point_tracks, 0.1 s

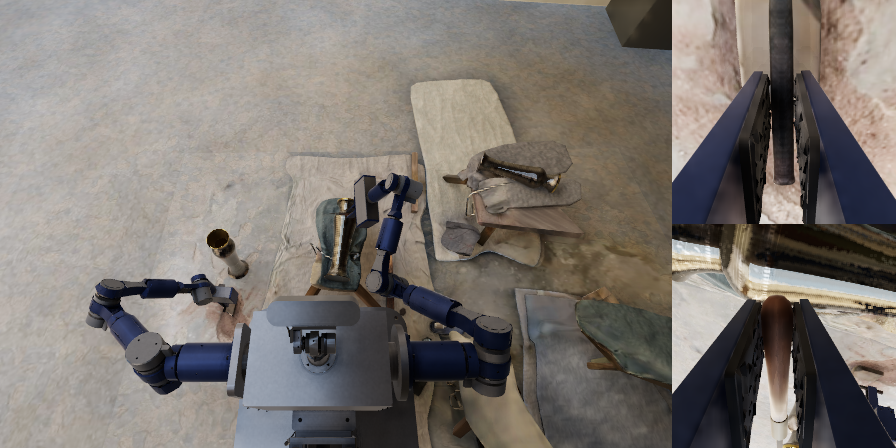R 55 -37 1251, -34 27 90, 5 96 -27, 11. L -467 335 1467, 2 47 88, 100 7 -6, 9. Camera 1502, -1 -50 -87
0: (364.8, 203.1, 1.143)
1: (350.9, 209.7, 1.255)
2: (351.4, 217.9, 1.247)
10: (216.2, 295.0, 1.361)
11: (228.9, 303.5, 1.466)
12: (222.2, 302.9, 1.468)

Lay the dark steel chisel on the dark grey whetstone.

0: (362.6, 202.4, 1.142)
1: (348.5, 210.3, 1.252)
2: (348.7, 215.6, 1.247)
10: (216.7, 295.7, 1.369)
11: (228.2, 304.1, 1.474)
12: (223.6, 303.7, 1.476)
